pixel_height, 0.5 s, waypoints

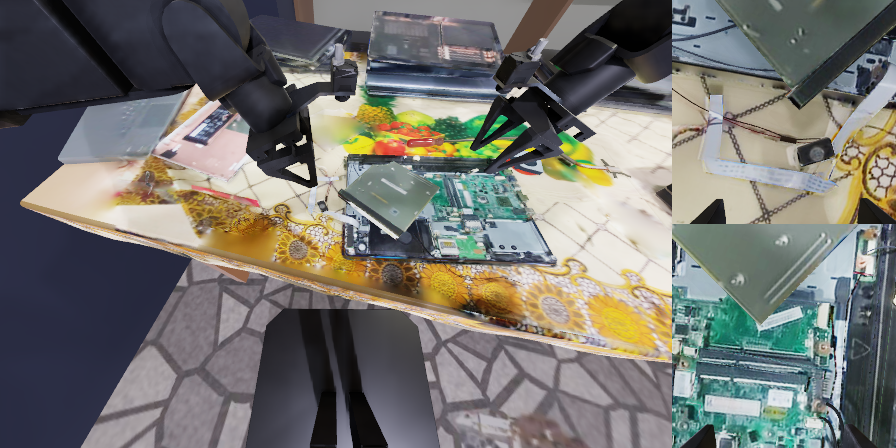R 247 211 251, -38 92 -2, -6 0 100, 53. L -42 211 224, 37 93 3, 13 -2 -99, 57. Base. Camera 295, 0 87 50, 100 0 0

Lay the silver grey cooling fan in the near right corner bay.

R531142082500524497525 L241163098501503502501 B500500500
